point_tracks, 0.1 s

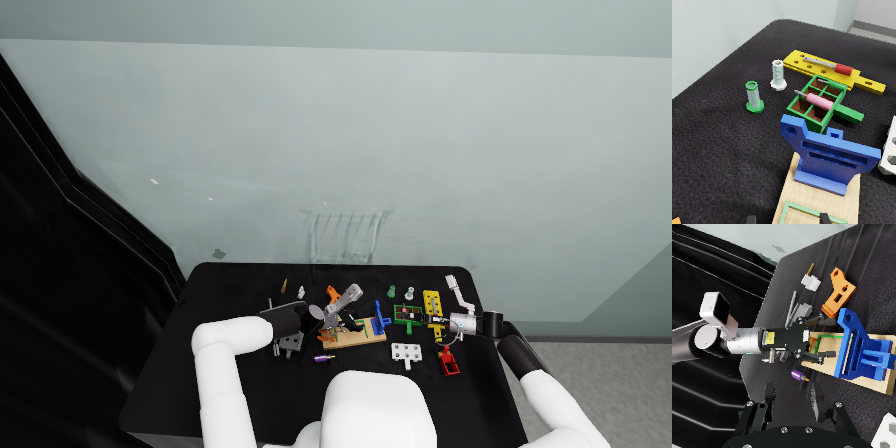R 234 304 1101, -91 -2 42, 38 36 85, 33. L 75 354 1239, 63 19 75, 50 64 -58, 60. Camera 1197, 3 -70 -71
0: (445.0, 321.3, 1.051)
1: (405.4, 314.9, 1.078)
2: (408.6, 317.0, 1.123)
10: (335.8, 319.9, 1.149)
11: (362.0, 328.1, 1.216)
12: (350.4, 310.6, 1.262)

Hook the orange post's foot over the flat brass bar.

0: (445.0, 321.3, 1.051)
1: (405.4, 314.9, 1.078)
2: (408.6, 317.0, 1.124)
10: (337.0, 317.6, 1.136)
11: (359.9, 325.0, 1.216)
12: (347.1, 309.1, 1.256)
